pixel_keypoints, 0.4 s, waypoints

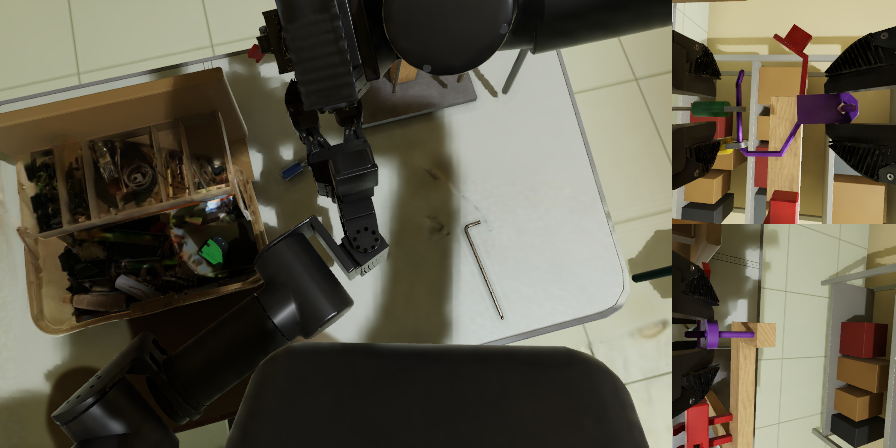R -34 -228 584, -10 -40 91, 96 -26 -1, 26. L -28 -198 698, -27 -93 25, 96 -27 3, 23. Camera 780, 0 -23 -97

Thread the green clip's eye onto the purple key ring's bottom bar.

R477214502464209502480202502 L509426492501300492468314492
